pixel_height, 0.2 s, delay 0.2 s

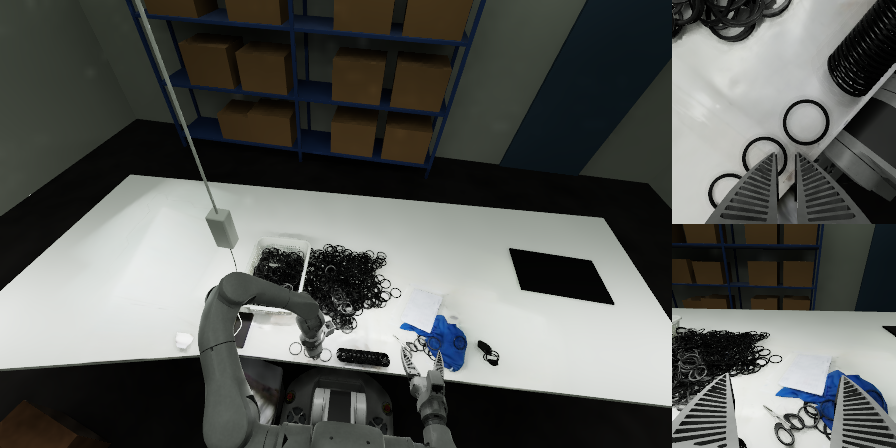R 338 1052 373, 11 37 92, 99 -1 -12, 119. L -54 1261 429, 0 100 0, 57 0 -82, 20. Camera 1280, 2 73 69, 100 -3 0

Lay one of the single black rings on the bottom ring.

L313355015500500500501
